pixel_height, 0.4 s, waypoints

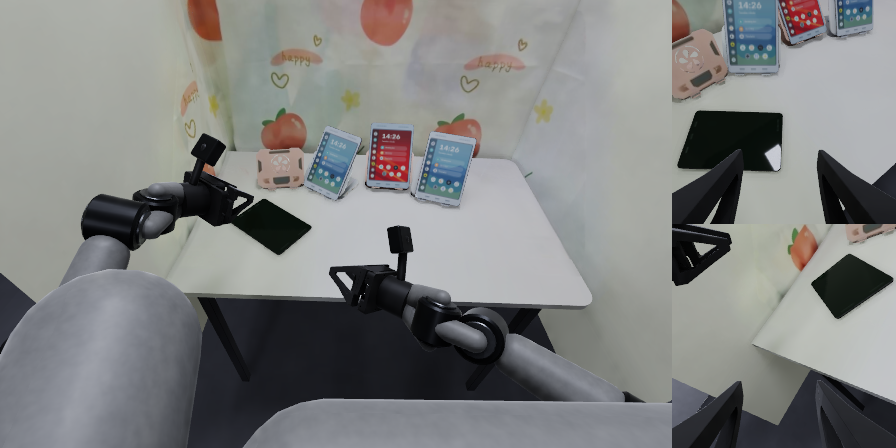R 12 478 358, -75 24 61, 61 61 51, 45. L -189 419 501, 52 49 70, 80 0 -60, 47. Base. Camera 675, 0 71 71, 100 0 0

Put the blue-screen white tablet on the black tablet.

R343272197500500500501 L240195256500500500499 B520496502
